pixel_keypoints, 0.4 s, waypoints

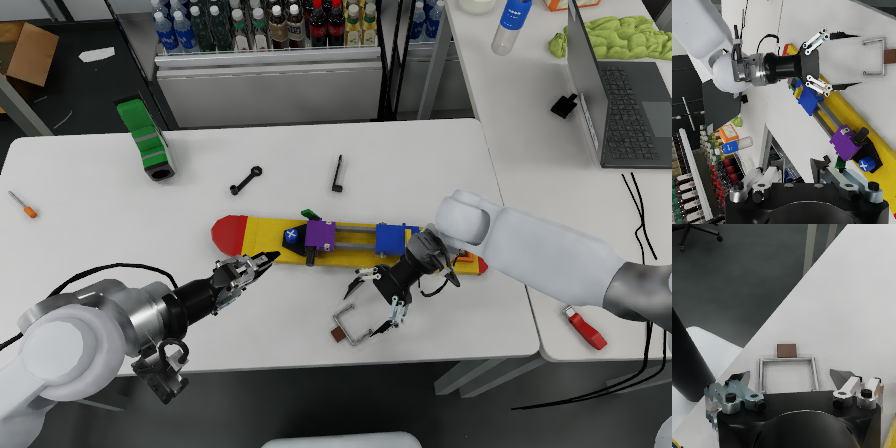R 44 182 882, -60 67 44, -55 -74 38, 88. L -99 55 677, 59 -31 75, -51 58 64, 29. Camera 896, 0 -47 -88

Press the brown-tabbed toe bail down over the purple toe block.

R552599515529690513498618517 L372605500429566498441542502
